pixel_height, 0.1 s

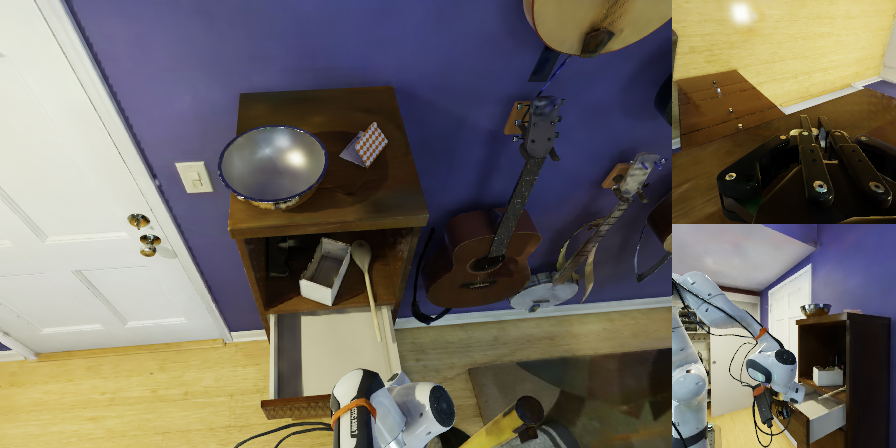R 7 1053 249, -52 84 17, -85 -52 -7, 12. Camera 1204, 0 79 61, 100 0 0

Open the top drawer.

R340422152500500502488
